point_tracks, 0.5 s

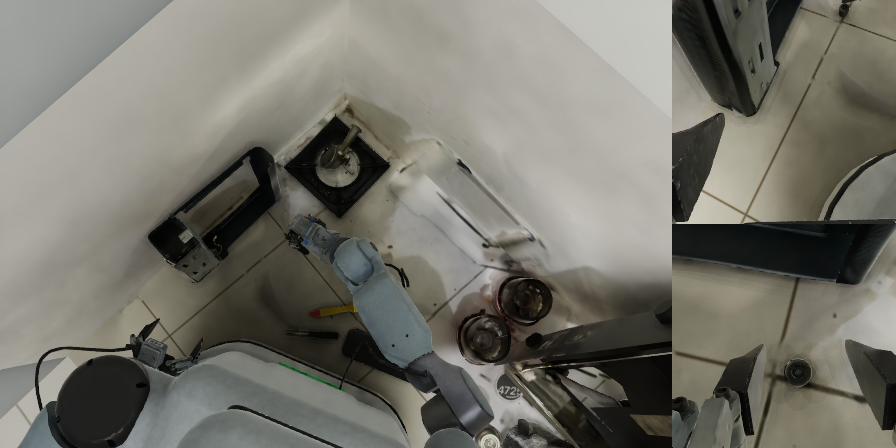R -115 6 1314, -53 -25 81, 56 -82 12, 50. L -329 221 1071, 26 -53 81, 93 37 -6, 101. Camera 1358, 0 -16 -99
0: (315.0, 238.8, 1.217)
1: (284.4, 237.4, 1.310)
2: (299.6, 215.6, 1.318)
10: (150.1, 371.3, 0.974)
11: (207.6, 338.8, 1.067)
12: (155.6, 317.3, 1.074)

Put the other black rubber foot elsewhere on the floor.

0: (316.8, 242.1, 1.241)
1: (286.4, 240.6, 1.334)
2: (301.7, 218.9, 1.342)
10: (150.2, 371.3, 0.974)
11: (207.6, 338.7, 1.067)
12: (155.6, 317.3, 1.074)
